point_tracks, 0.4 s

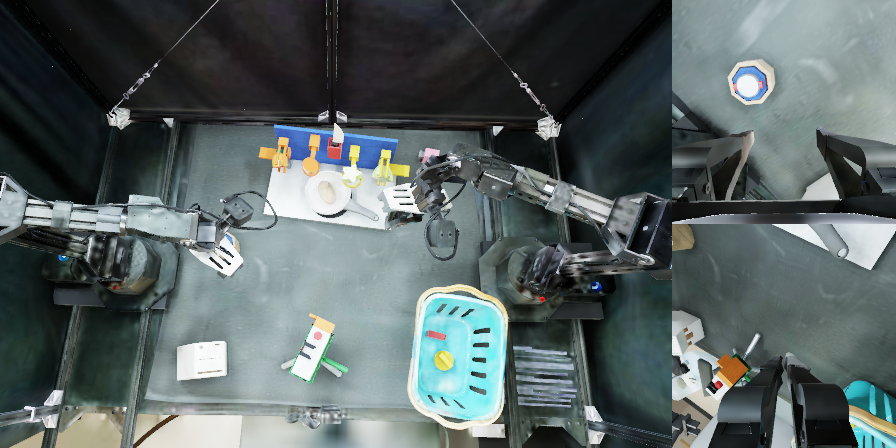R 111 2 871, -41 53 74, 87 -2 50, 0. L -259 77 928, -2 29 96, 77 61 -17, 59. Camera 1043, 1 -30 -95
0: (422.9, 190.5, 0.782)
1: (386.1, 225.1, 0.866)
2: (393.9, 224.9, 0.876)
10: (202.7, 245.9, 0.813)
11: (231.2, 270.4, 0.921)
12: (205.1, 247.9, 0.935)

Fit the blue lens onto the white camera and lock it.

0: (422.8, 190.5, 0.782)
1: (386.1, 225.1, 0.866)
2: (393.9, 224.9, 0.876)
10: (200.4, 222.8, 0.843)
11: (230.3, 247.8, 0.952)
12: (202.2, 229.5, 0.964)
